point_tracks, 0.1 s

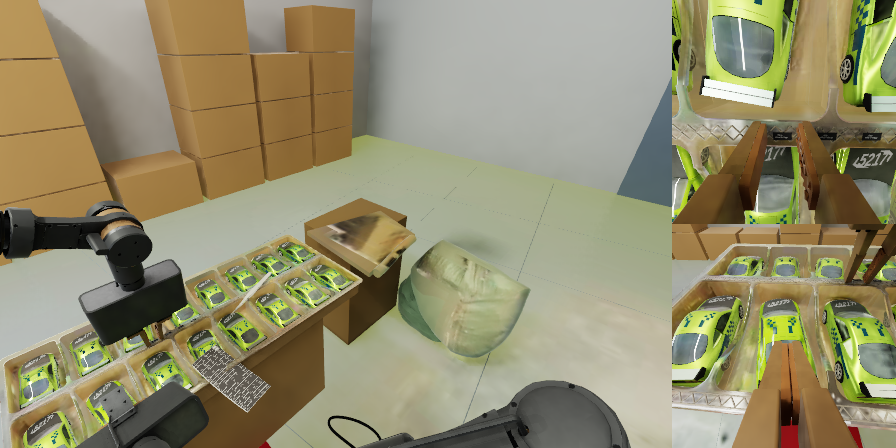R -316 281 472, -67 13 73, 66 -36 66, 0. L -351 216 613, -11 80 58, 71 -35 61, 16. Base. Camera 518, 0 -87 -49
0: (140.1, 444.9, 0.384)
1: (114.8, 419.2, 0.466)
2: (129.6, 408.9, 0.479)
10: (137.2, 294.6, 0.543)
11: (162.8, 331.6, 0.624)
12: (142.8, 342.3, 0.602)
base: (0.000, 0.000, 0.000)

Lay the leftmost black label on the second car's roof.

0: (140.3, 444.9, 0.384)
1: (114.7, 419.2, 0.466)
2: (129.6, 409.0, 0.479)
10: (137.9, 294.6, 0.544)
11: (160.4, 333.1, 0.622)
12: (147.1, 340.2, 0.607)
base: (0.000, 0.000, 0.001)
